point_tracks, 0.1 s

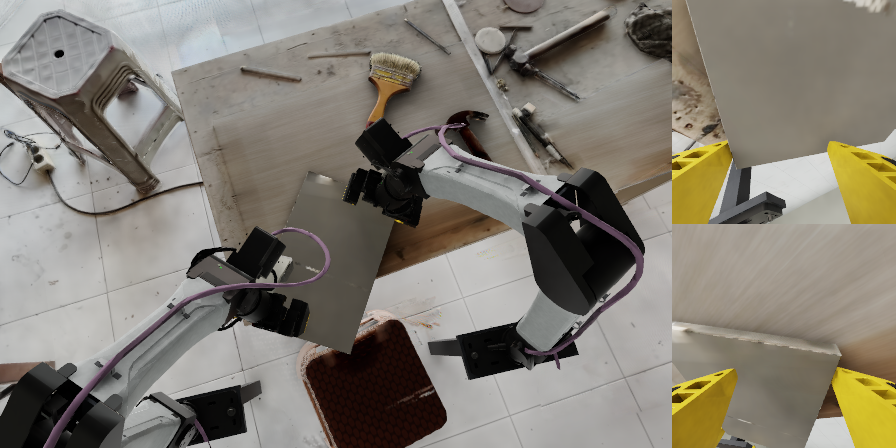R 81 -32 833, -21 25 94, 93 35 11, 92. L -118 169 774, 20 39 90, 94 17 -29, 94. Camera 817, 0 -29 -96
0: (397.3, 187.8, 0.719)
1: (350.5, 198.0, 0.827)
2: (402.0, 217.7, 0.839)
10: (247.3, 300.0, 0.666)
11: (300.8, 322.1, 0.757)
12: (245.6, 307.6, 0.790)

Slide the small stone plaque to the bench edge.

0: (383.4, 182.0, 0.716)
1: (331.6, 192.4, 0.812)
2: (382.9, 209.6, 0.840)
10: (249.7, 306.4, 0.660)
11: (307.0, 324.9, 0.749)
12: (251.3, 313.2, 0.785)
